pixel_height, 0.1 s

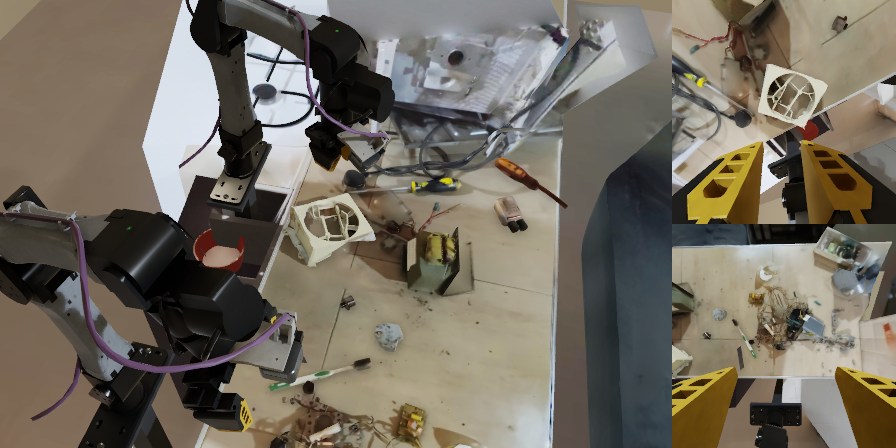R -91 725 352, 45 89 -10, -24 1 -97, 93. L 11 838 852, 4 100 -5, -71 -1 -70, 33. Camera 1040, 1 77 64, 100 -1 0

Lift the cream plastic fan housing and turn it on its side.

L328177177508515512499
